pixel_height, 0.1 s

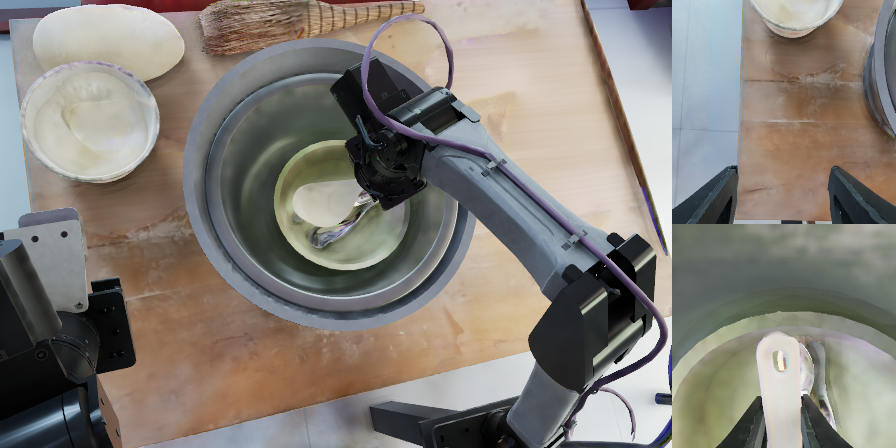R 240 763 268, 16 98 14, 54 4 -84, 15. L -107 571 62, -10 88 46, 97 -1 22, 46. Camera 854, 22 94 24, 97 -23 0

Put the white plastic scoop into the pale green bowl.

R374185075496499497485 L072301283500500500501
